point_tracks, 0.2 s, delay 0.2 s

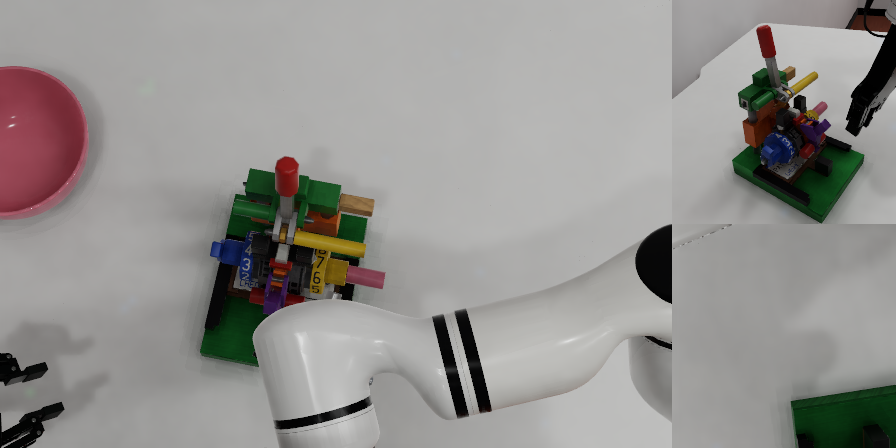R -22 109 952, -4 4 100, -96 -29 -3, 23. L -234 133 877, 73 -16 66, 43 86 -27, 30. Camera 1035, 0 -30 -95
0: (312.4, 364.8, 0.833)
1: (334.1, 359.5, 0.953)
2: (285.4, 344.9, 0.952)
10: (-115.4, 437.8, 0.798)
11: (49.3, 422.1, 0.871)
12: (26.2, 364.8, 0.884)

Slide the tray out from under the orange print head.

0: (261.4, 356.1, 0.858)
1: (299.4, 351.4, 0.977)
2: (250.7, 341.1, 0.978)
10: (-115.5, 437.5, 0.798)
11: (49.3, 422.1, 0.870)
12: (26.2, 364.6, 0.883)
